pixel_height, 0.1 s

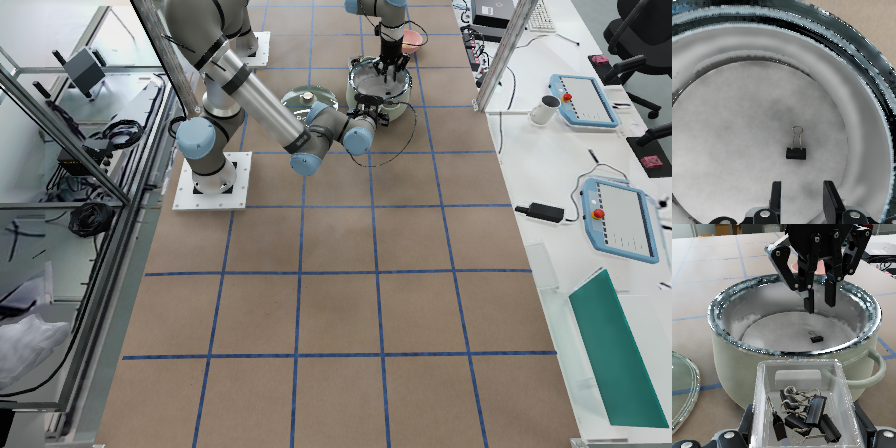R 117 866 925, 20 46 87, 98 0 -22, 64. L 199 882 1116, 8 100 1, 98 -8 16, 32. Camera 1015, 0 88 48, 100 0 0

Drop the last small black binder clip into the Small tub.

R371112149500500500460 L389083110501505498499
